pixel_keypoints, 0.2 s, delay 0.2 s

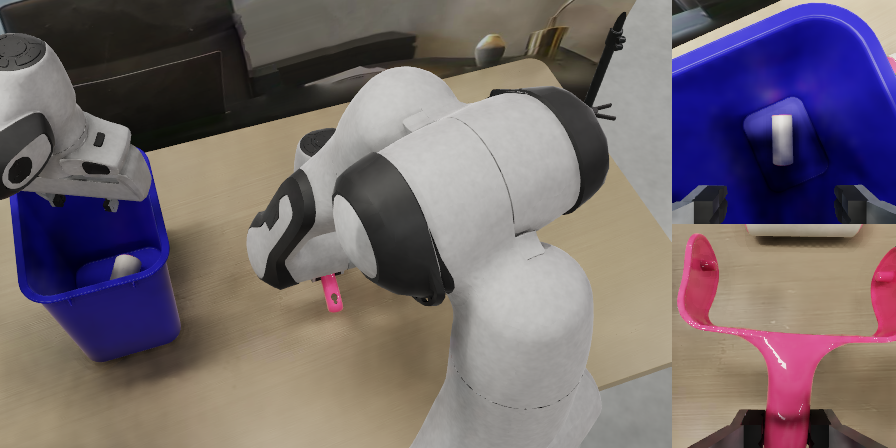R -15 73 1176, -1 62 78, 94 -26 22, 23. L -346 -32 1039, -1 54 84, 99 9 -4, 61. Camera 1098, 0 -57 -82

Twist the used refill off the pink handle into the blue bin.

R491510536486582535498577530 L211352460270449461208440463
